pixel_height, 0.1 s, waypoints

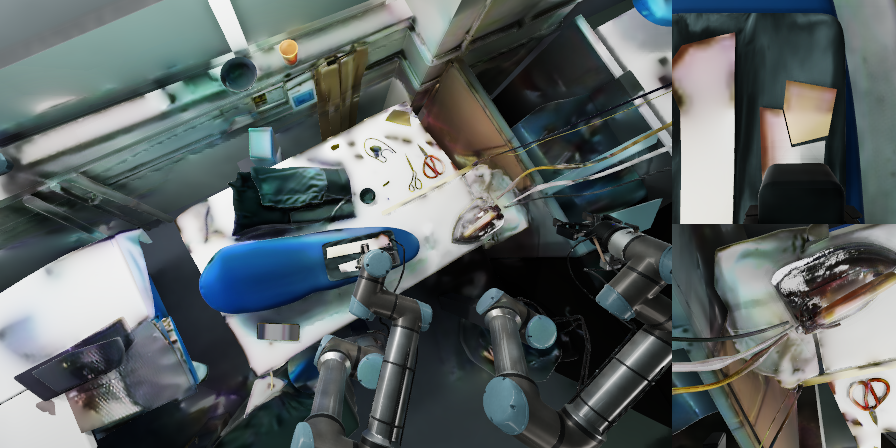R 707 939 140, -9 87 48, -98 2 -21, 88. L 111 1161 1, -2 100 -1, 21 -1 -98, 46. Camera 1364, 0 99 13, 100 0 0

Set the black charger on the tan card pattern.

R568218426500500500501 L366265201500500500484
